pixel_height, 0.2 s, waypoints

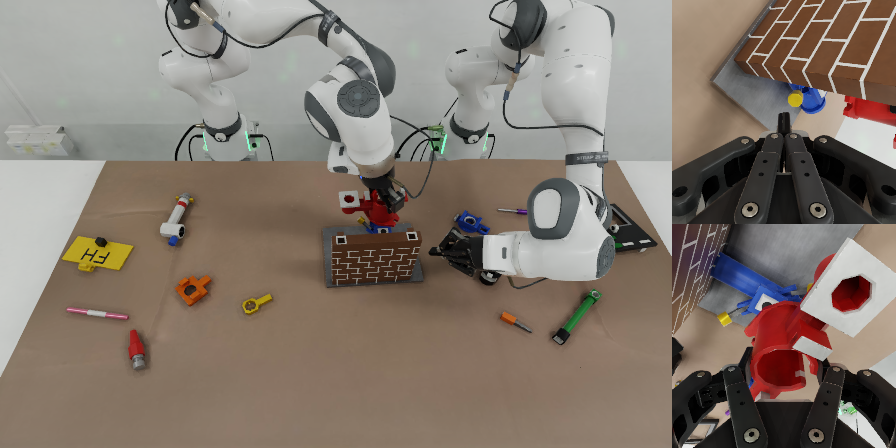R 115 709 604, 21 96 19, -58 -3 81, 60. L 234 772 505, -62 64 45, -52 -77 38, 0. Camera 876, 1 80 60, 100 -1 0

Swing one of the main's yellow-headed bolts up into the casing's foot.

R385215136497501501460 L435251105500500500500
